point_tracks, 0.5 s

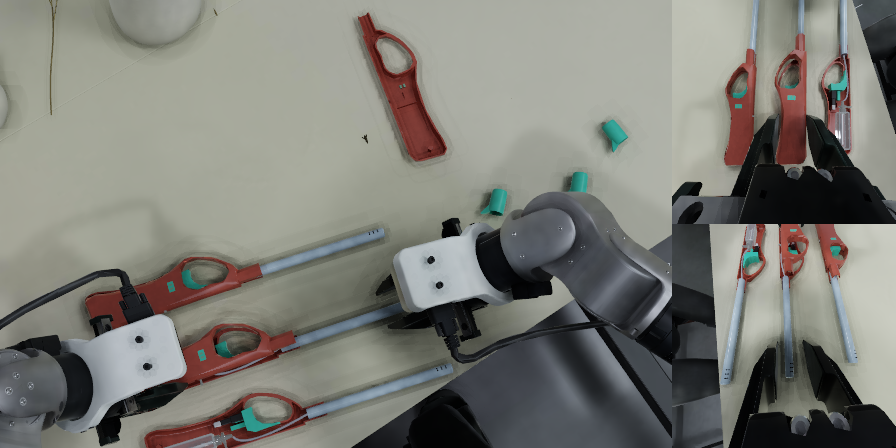R 50 72 818, -72 37 59, -30 -93 21, 24. L -133 118 788, 54 -1 84, 33 92 -20, 29. Camera 827, 0 -22 -97
0: (510.2, 259.0, 0.747)
1: (402.5, 332.3, 0.813)
2: (386.1, 283.3, 0.823)
10: (59.5, 390.8, 0.687)
11: (183.0, 395.9, 0.783)
12: (165.6, 339.4, 0.792)

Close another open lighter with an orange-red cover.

0: (508.6, 260.7, 0.752)
1: (401.0, 332.6, 0.817)
2: (385.6, 287.0, 0.826)
10: (64.5, 391.8, 0.694)
11: (184.4, 391.3, 0.791)
12: (171.4, 348.7, 0.799)
